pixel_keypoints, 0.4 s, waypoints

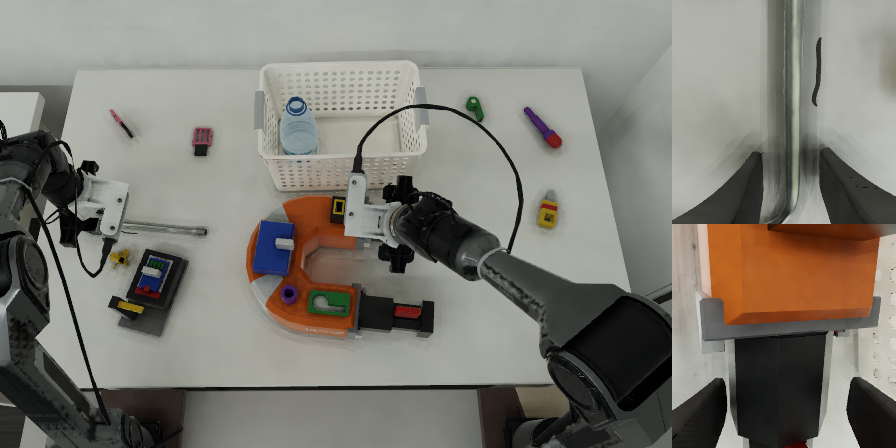R 92 0 865, -9 -3 100, 11 -99 -2, 65. L -406 -7 911, -1 38 93, -9 92 -38, 30. Camera 856, 1 -39 -92

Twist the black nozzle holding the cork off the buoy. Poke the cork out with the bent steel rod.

R574507508555540506560468507 L232450502261513502267477500
